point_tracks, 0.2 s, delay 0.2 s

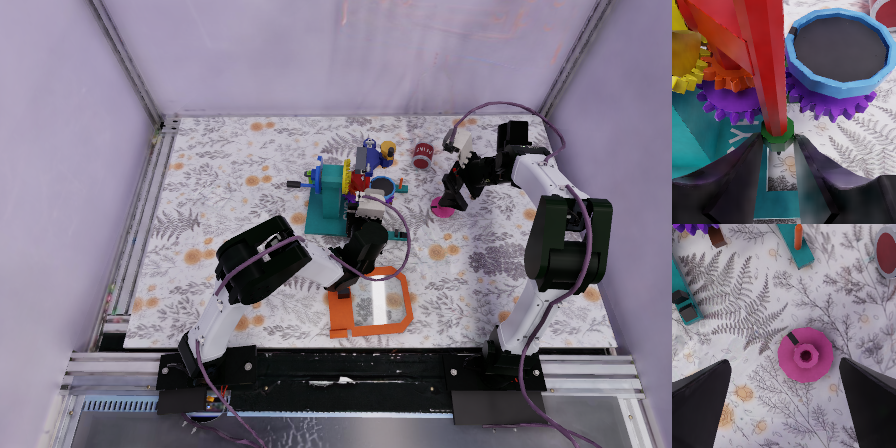R 274 -85 1038, -64 2 76, 52 -72 46, 83. L 70 -33 1059, 9 -76 64, 99 10 -2, 22. Camera 965, -1 -51 -86
0: (494.5, 184.3, 0.946)
1: (440.1, 203.8, 1.015)
2: (456.9, 174.7, 1.062)
10: (361.6, 249.1, 0.982)
11: (372.6, 211.4, 1.059)
12: (355.6, 209.7, 1.060)

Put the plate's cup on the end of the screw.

0: (499.9, 192.3, 0.988)
1: (445.3, 209.7, 1.043)
2: (457.7, 178.9, 1.091)
10: (361.6, 249.1, 0.982)
11: (368.1, 210.9, 1.059)
12: (360.1, 210.1, 1.060)
